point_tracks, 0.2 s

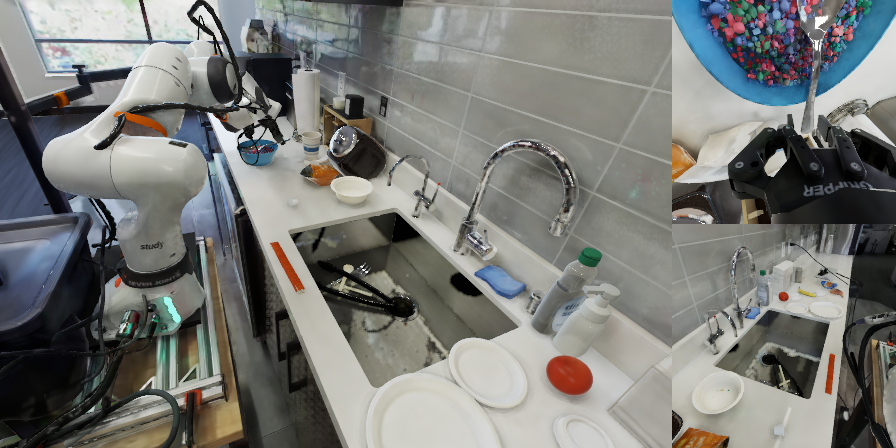R -239 -372 1448, 31 43 85, -33 -79 52, 41. Camera 787, 5 -82 -57
0: (268.3, 120.2, 1.346)
1: (283.2, 143.9, 1.432)
2: (279.9, 134.9, 1.463)

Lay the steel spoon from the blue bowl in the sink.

0: (270.6, 122.7, 1.366)
1: (285.1, 145.5, 1.454)
2: (281.7, 136.6, 1.484)
